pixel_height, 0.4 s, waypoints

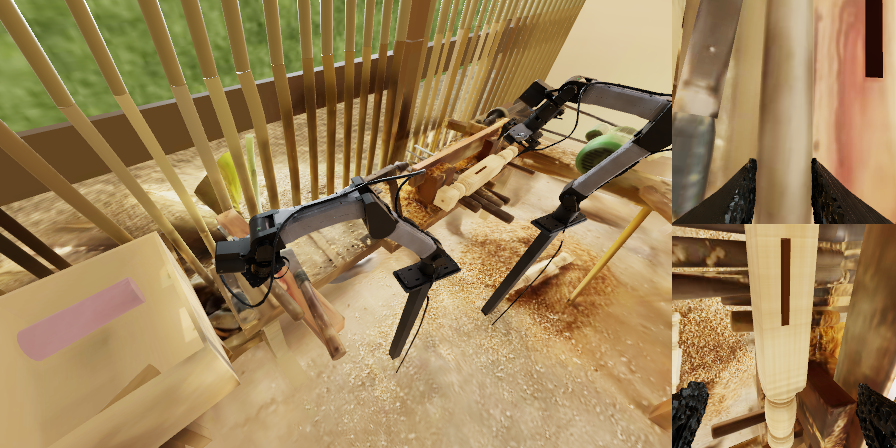R 669 502 946, -23 93 28, -59 -36 72, 92. L -211 629 444, -27 89 38, 72 -7 69, 33. Camera 723, 0 70 72, 100 0 0

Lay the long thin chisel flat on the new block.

R510146220500500500501 L253266128493506519467
